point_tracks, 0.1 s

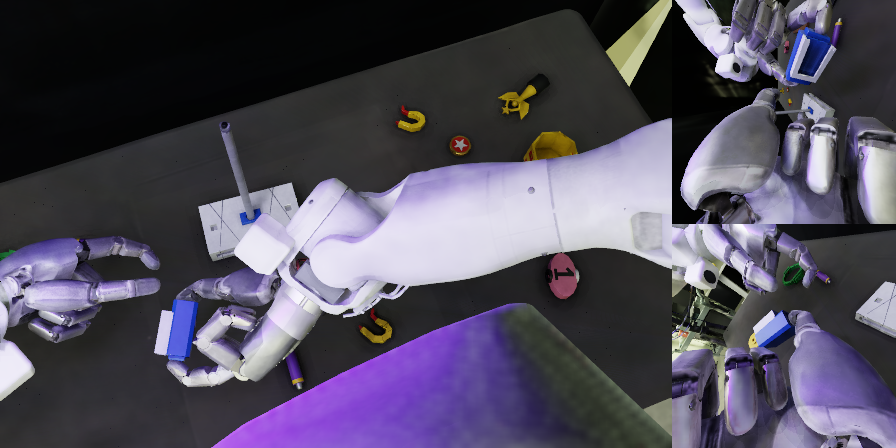R -168 113 653, -94 0 33, 10 -96 27, 54, tips -35 -64 204, -33 -129 202, -14 -76 99, 6 -79 90, 22 -88 79. L -205 60 660, 92 20 34, -26 -32 91, 50, tips -50 67 198, -46 126 199, -18 73 100, 1 74 93, 22 80 85. Camera 789, 0 -38 -93
0: (281.6, 335.9, 0.614)
1: (173.9, 363.8, 0.643)
2: (185.5, 294.5, 0.663)
3: (-0.035, -0.064, 0.204)
4: (-0.033, -0.129, 0.202)
5: (-0.014, -0.076, 0.099)
6: (0.006, -0.079, 0.090)
7: (0.022, -0.088, 0.079)
10: (27.5, 259.7, 0.620)
11: (148.3, 266.9, 0.692)
12: (147.1, 292.8, 0.628)
13: (-0.050, 0.067, 0.198)
14: (-0.046, 0.126, 0.199)
15: (-0.018, 0.073, 0.100)
16: (0.001, 0.074, 0.093)
17: (0.022, 0.080, 0.085)

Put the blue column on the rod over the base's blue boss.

0: (282.3, 334.1, 0.614)
1: (177.9, 342.2, 0.649)
2: (182.8, 312.3, 0.657)
3: (-0.035, -0.063, 0.204)
4: (-0.032, -0.129, 0.202)
10: (23.9, 271.8, 0.622)
11: (145.5, 281.2, 0.692)
12: (142.4, 302.3, 0.623)
13: (-0.050, 0.068, 0.198)
